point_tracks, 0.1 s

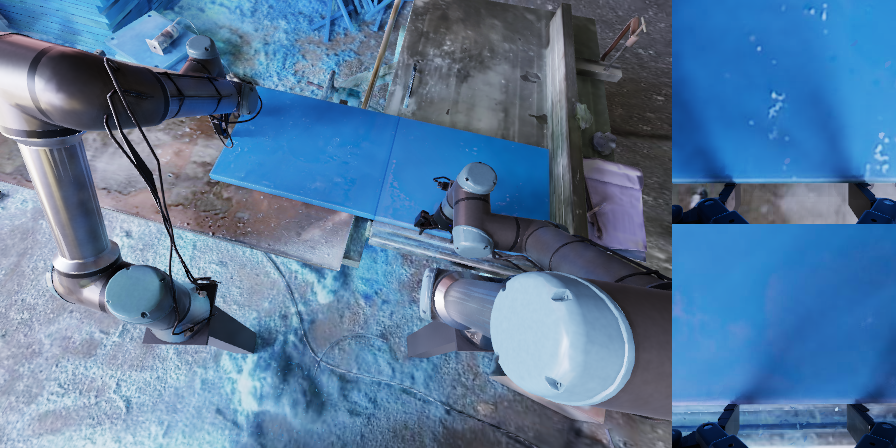R 295 36 976, -2 44 90, 96 25 -10, 88. L -359 -331 1147, -2 44 90, -27 86 -43, 88. Camera 908, 2 -44 -90
0: (449.1, 217.6, 0.868)
1: (417.9, 231.4, 0.982)
2: (454.1, 240.8, 0.971)
10: (222.6, 102.1, 1.039)
11: (226.1, 140.4, 1.124)
12: (238.5, 117.4, 1.170)

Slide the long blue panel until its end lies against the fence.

0: (451.4, 218.3, 0.868)
1: (419.9, 232.1, 0.982)
2: (456.2, 241.4, 0.971)
10: (224.9, 102.7, 1.037)
11: (228.4, 141.0, 1.122)
12: (240.9, 117.9, 1.167)
